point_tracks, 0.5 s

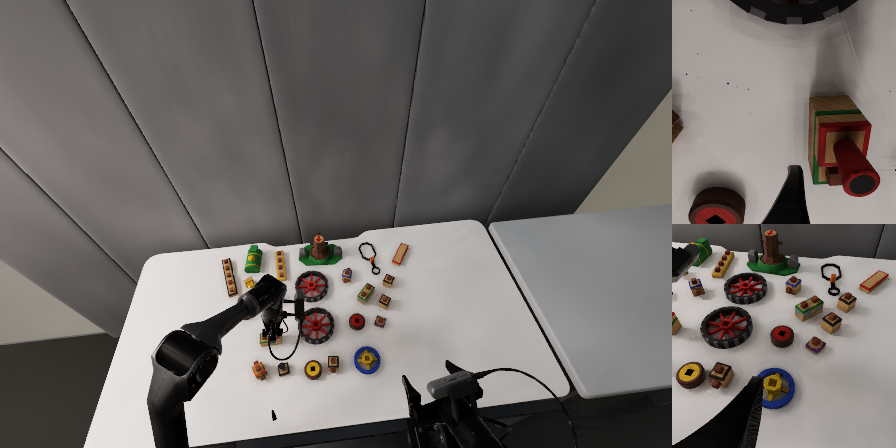R 198 322 688, -29 -32 90, 95 -19 24, 100. L -184 306 953, -11 66 74, 11 75 -65, 53. Camera 1007, -3 -65 -76
0: (465.1, 423.9, 0.580)
1: (403.2, 383.2, 0.674)
2: (452.7, 366.1, 0.702)
10: (272.3, 308.2, 0.864)
11: (273.8, 339.3, 0.929)
12: (274.1, 315.6, 0.977)

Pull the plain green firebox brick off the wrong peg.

10: (272.3, 316.0, 0.893)
11: (274.1, 345.4, 0.959)
12: (274.2, 322.0, 1.006)
